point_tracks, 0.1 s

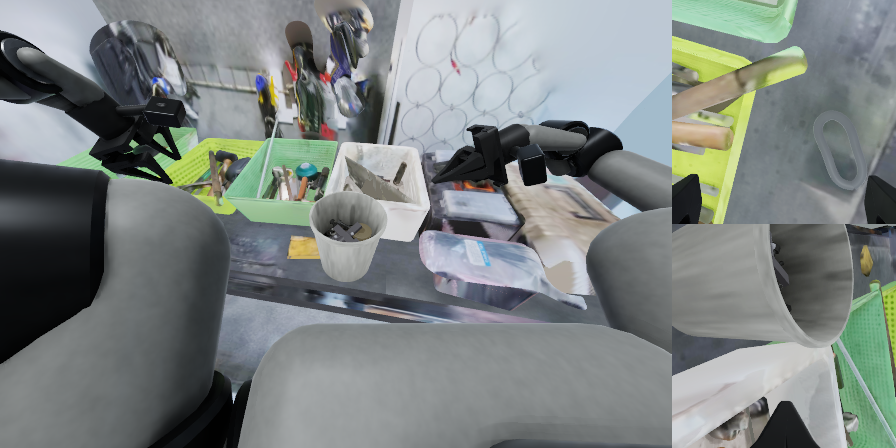R 187 -82 387, -87 43 24, -49 -77 -40, 0. L -323 -110 414, 22 47 86, 11 86 -50, 63. Base. Camera 424, 0 -70 -72
0: (509.5, 144.5, 0.357)
1: (440.6, 183.6, 0.391)
2: (437.3, 174.1, 0.383)
10: (96.3, 110.1, 0.311)
11: (163.4, 183.6, 0.393)
12: (175.3, 152.5, 0.434)
base: (0.000, 0.000, 0.000)

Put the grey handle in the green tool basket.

0: (509.5, 144.5, 0.357)
1: (440.6, 183.6, 0.391)
2: (437.3, 174.2, 0.383)
10: (96.3, 110.2, 0.311)
11: (163.2, 183.9, 0.393)
12: (175.4, 152.3, 0.435)
base: (0.008, -0.005, 0.003)
